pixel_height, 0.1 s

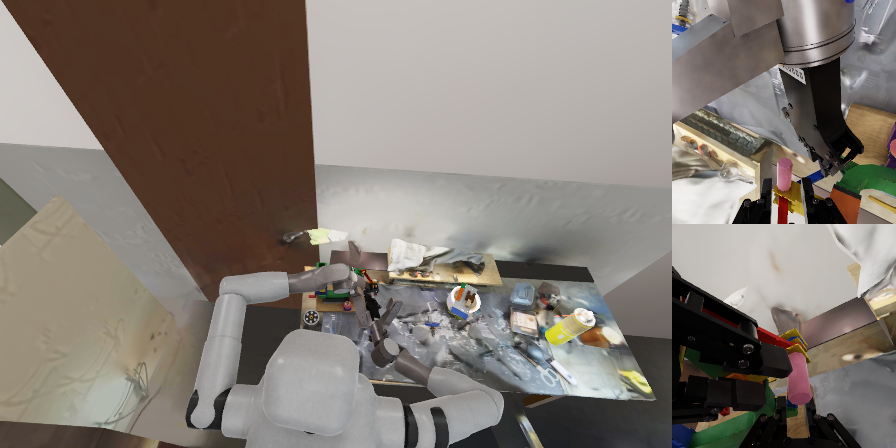R 152 1116 577, -17 22 96, 84 54 2, 16. L 164 1047 556, 47 85 26, -87 49 -3, 26. Camera 1193, 2 76 65, 100 -2 0

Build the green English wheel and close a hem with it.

R368296083501500500499 L372291156500500499501
